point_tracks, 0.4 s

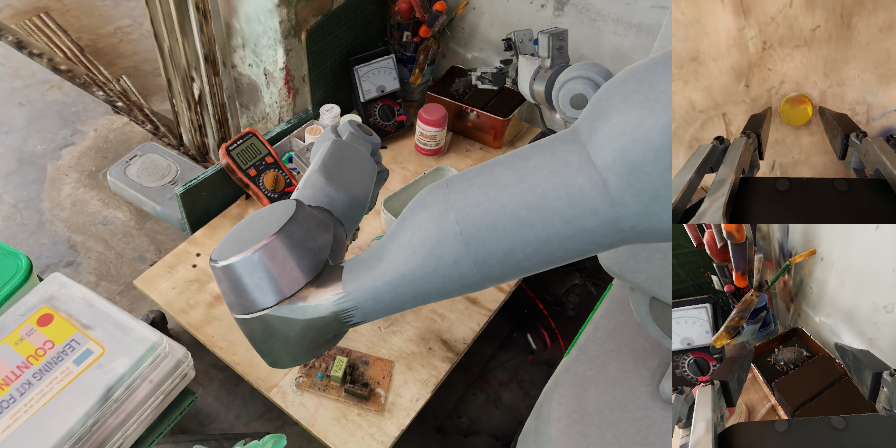R 296 -314 1216, -32 -36 87, 93 -28 23, 81. L -15 72 1073, -10 55 83, 75 -50 43, 47. Camera 864, -1 -67 -75
0: (519.5, 75.4, 1.111)
1: (461.8, 72.0, 1.204)
2: (506.1, 61.0, 1.227)
10: (333.9, 227.4, 0.974)
11: (341.7, 254.9, 1.087)
12: (312.7, 275.2, 1.059)

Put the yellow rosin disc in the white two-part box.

0: (519.4, 75.4, 1.111)
1: (461.6, 72.1, 1.204)
2: (506.2, 60.9, 1.227)
10: (334.3, 228.7, 0.977)
11: (331.6, 263.1, 1.080)
12: (323.1, 269.1, 1.072)
